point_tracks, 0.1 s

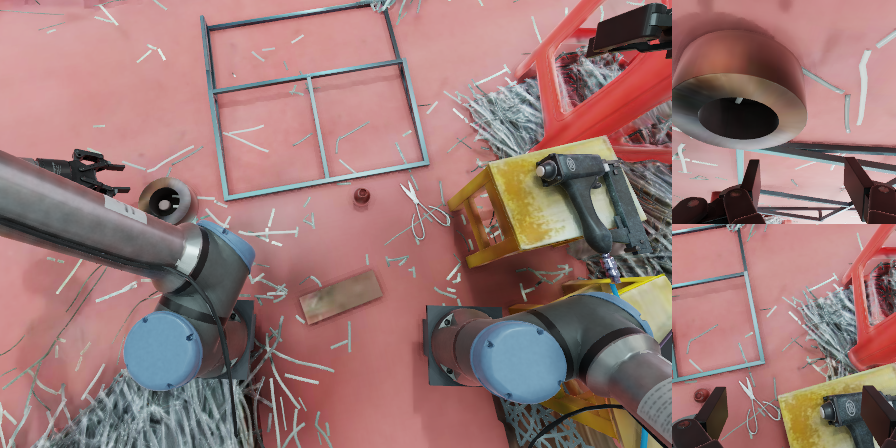R 345 -206 397, 1 -26 97, 100 1 -1, 87. L -544 -115 864, 63 -6 77, -35 -91 22, 59. Camera 945, 0 -23 -97
0: (748.1, 14.1, 0.281)
1: (583.2, 48.7, 0.398)
2: (674.9, 49.5, 0.397)
10: (64.7, 176.4, 0.771)
11: (120.2, 165.5, 0.873)
12: (126.7, 192.7, 0.856)

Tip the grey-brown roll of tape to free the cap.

10: (82.9, 178.6, 0.801)
11: (134.5, 167.7, 0.903)
12: (141.0, 194.1, 0.886)
